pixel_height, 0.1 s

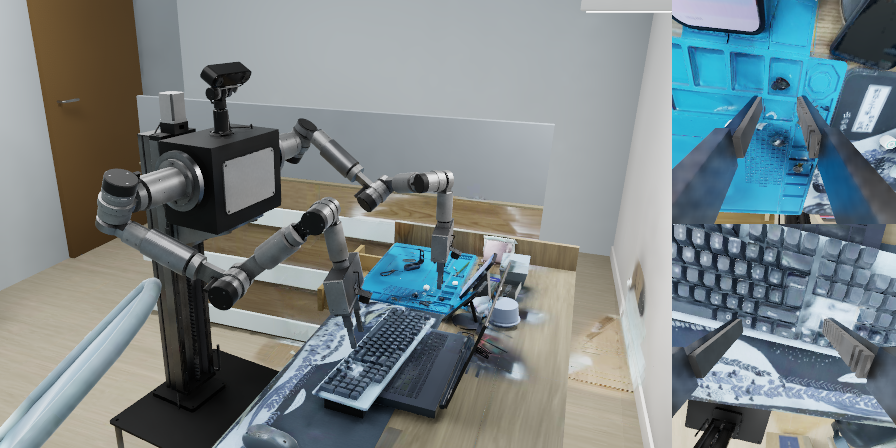R 48 706 1191, 21 98 -5, -25 1 -97, 67. L 302 747 1551, 1 100 -1, -29 -1 -96, 29. Base. Camera 809, 0 34 94, 100 0 0

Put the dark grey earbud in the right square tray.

R357335103500500500501 L435281066499526498499 B500500500
